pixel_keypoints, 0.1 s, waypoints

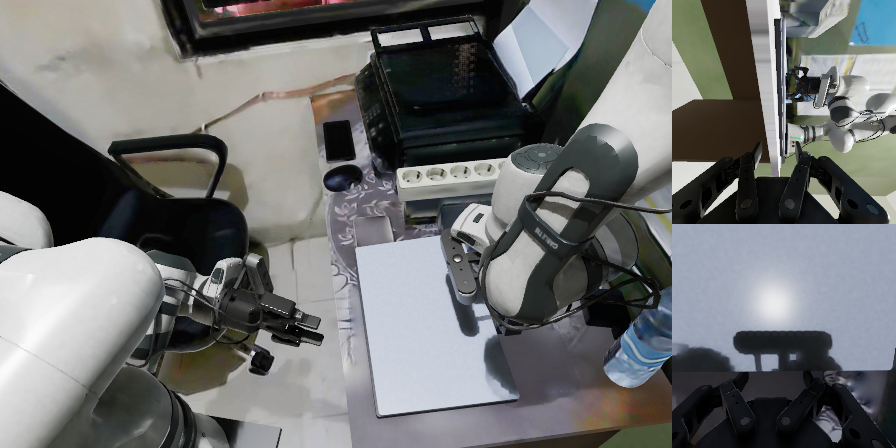R 276 151 777, 9 65 75, -9 -75 66, 89. L -35 189 770, 94 20 -27, -7 -66 -75, 57. Camera 704, -9 -66 -75

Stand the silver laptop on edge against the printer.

R652571499650671498632591499 L420634501478645503483674498
